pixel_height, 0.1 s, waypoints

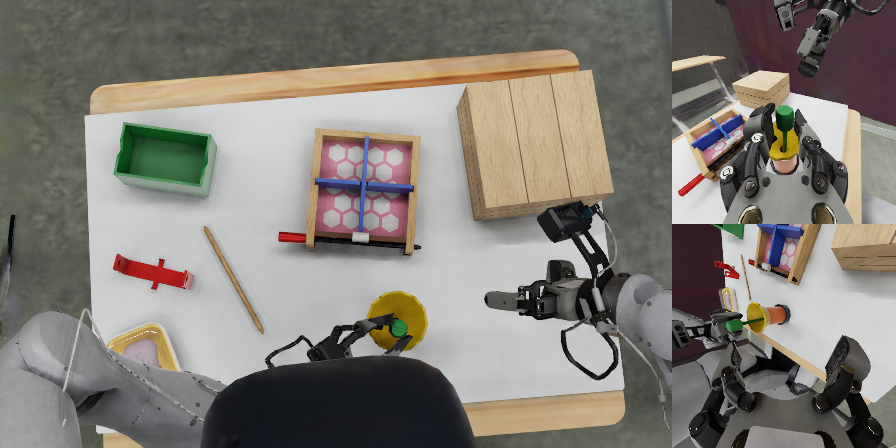R 236 1155 112, -65 73 22, 75 60 28, 120. L 80 1169 57, 80 -4 59, 60 4 -80, 24. Camera 1345, 0 99 17, 100 0 0

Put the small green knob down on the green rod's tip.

R515288190500499500501 L395329167499499500486
